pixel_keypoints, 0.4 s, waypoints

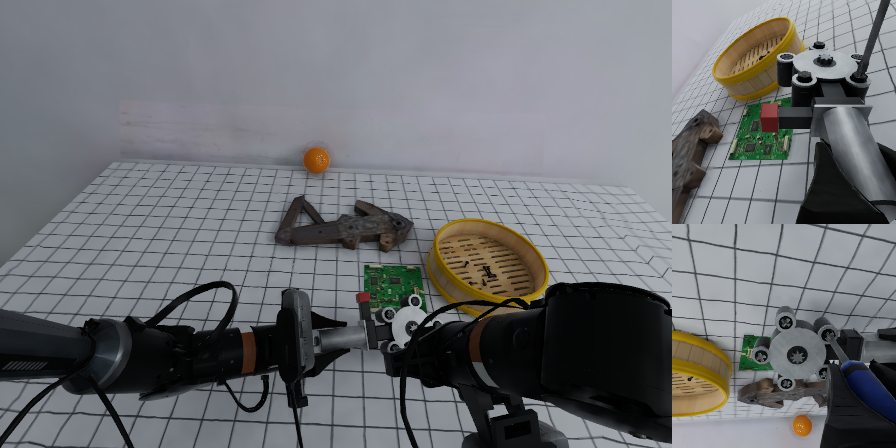R 103 152 361, -21 35 91, -97 3 -24, 20. L 4 165 442, 85 8 53, 12 94 -32, 29. Camera 512, 4 -73 -68

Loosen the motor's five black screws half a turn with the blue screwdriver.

R661700474597691475582694488 L422688500504681511502659490
